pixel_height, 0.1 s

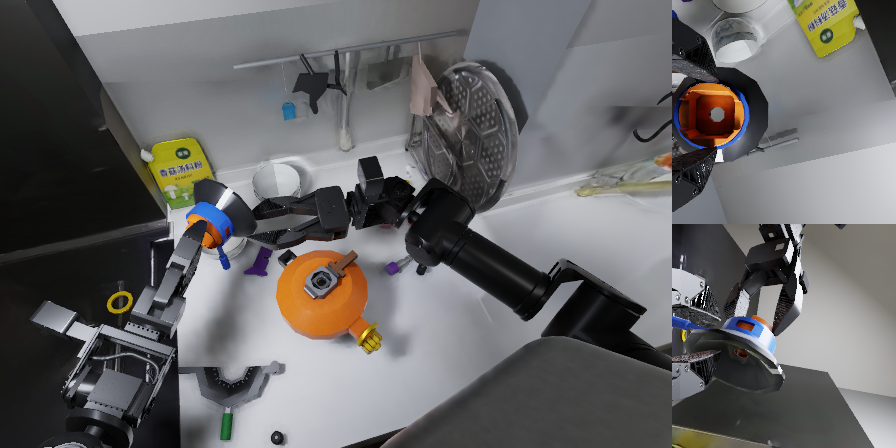R -142 528 352, -98 -2 -22, -22 -16 96, 30. L -218 506 327, 22 1 97, 37 -93 -8, 66. Camera 766, 0 83 56, 100 0 0

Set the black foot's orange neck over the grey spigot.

R248228238501500500498 L201233260500500500458
